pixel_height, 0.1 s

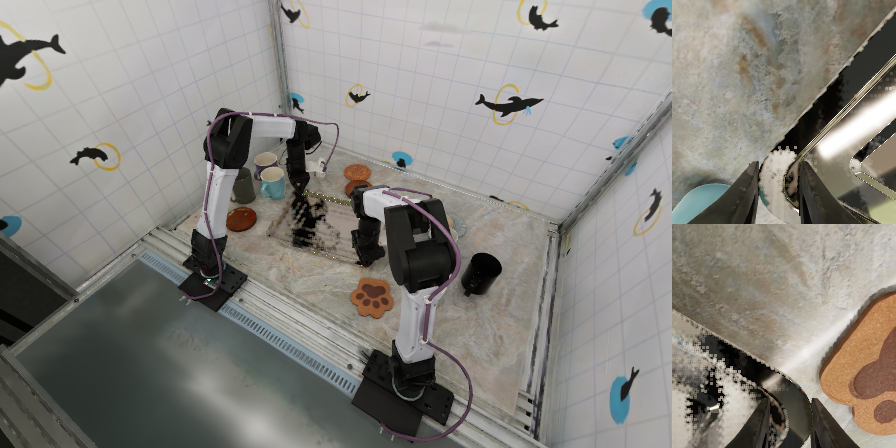R 85 727 511, 0 100 -2, 29 -2 -96, 22. L -133 728 827, -1 100 -4, 28 -3 -96, 21. Camera 783, 0 74 67, 100 0 0

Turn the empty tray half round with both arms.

R359263066501518500478 L307185063503515499479
